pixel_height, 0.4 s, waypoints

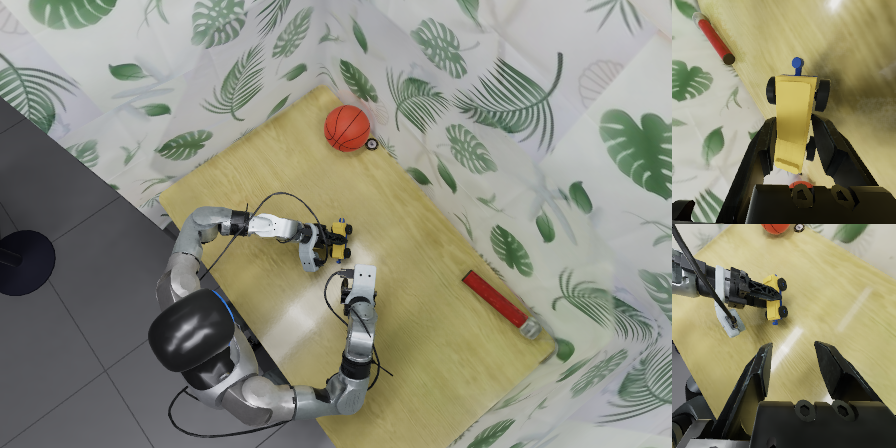R 46 1206 221, -5 75 66, 99 13 -8, 44. L 7 1306 344, 76 65 0, -64 75 18, 34. Camera 1370, 0 96 29, 100 0 0

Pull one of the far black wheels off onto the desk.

R350275146497496503499 L341244082515519464466
